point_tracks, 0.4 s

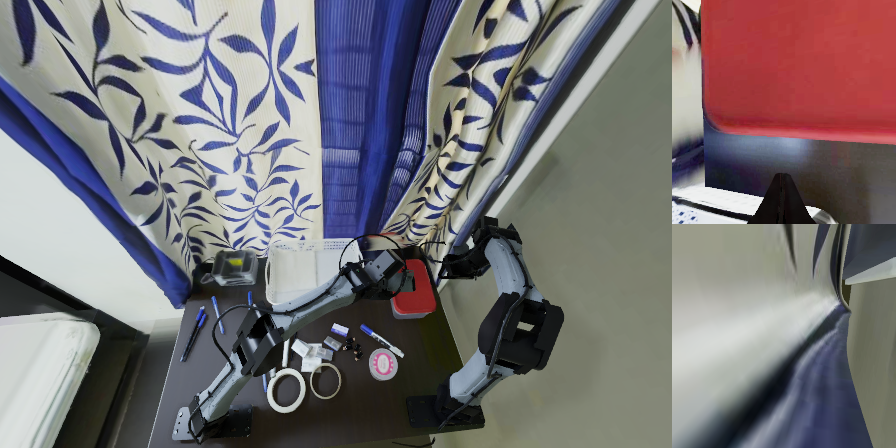R 350 162 843, -26 49 83, 96 6 26, 34. L 155 179 836, 40 16 90, 6 98 -20, 0. Camera 901, 0 -63 -78
0: (472.2, 260.7, 0.743)
1: (438.9, 274.8, 0.835)
2: (453.5, 275.0, 0.850)
10: (375.0, 282.1, 0.728)
11: (385.6, 283.9, 0.834)
12: (385.0, 277.4, 0.838)

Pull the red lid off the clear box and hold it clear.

0: (472.9, 265.0, 0.740)
1: (438.8, 275.6, 0.838)
2: (453.2, 275.4, 0.852)
10: (375.3, 282.6, 0.728)
11: (385.8, 284.4, 0.834)
12: (385.3, 278.0, 0.838)
